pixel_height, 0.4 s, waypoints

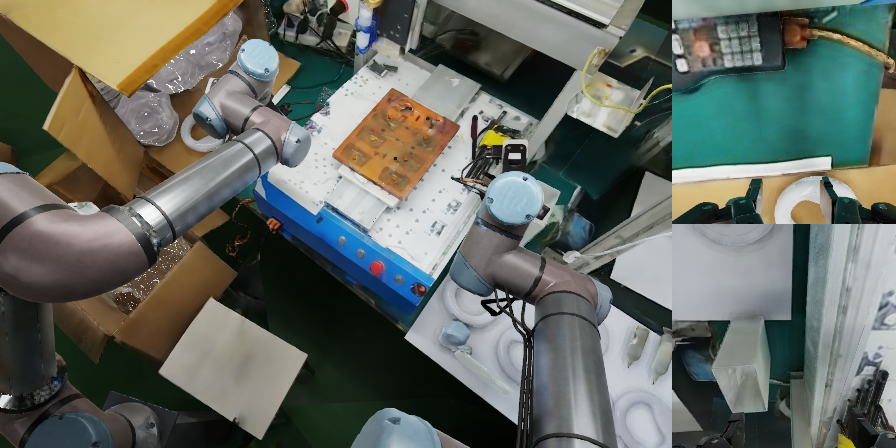R 368 767 414, 38 80 47, -79 2 61, 83. L -229 860 664, -28 93 24, -66 -1 -75, 49. Camera 994, 0 91 41, 100 0 0

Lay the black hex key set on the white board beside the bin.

R497141218508496496499 L247124134500500500499
